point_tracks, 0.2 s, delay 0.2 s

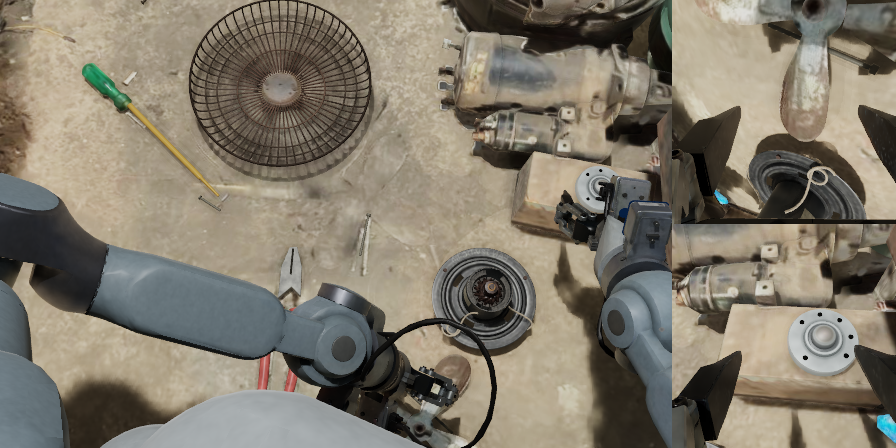R 346 -37 1122, 6 -45 89, 100 8 -3, 76. L 129 219 1126, 48 32 82, -79 -25 56, 74. Camera 1203, 0 -32 -95
0: (614.6, 237.6, 1.015)
1: (557.8, 193.6, 1.124)
2: (629.3, 199.5, 1.121)
10: (393.8, 371.2, 1.028)
11: (402.5, 374.5, 1.152)
12: (462.0, 399.8, 1.099)

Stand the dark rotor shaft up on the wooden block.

0: (604.4, 279.0, 1.012)
1: (535.5, 241.6, 1.116)
2: (594.8, 228.7, 1.121)
10: (339.7, 374.1, 1.039)
11: (381.4, 388.4, 1.144)
12: (422.0, 399.6, 1.089)
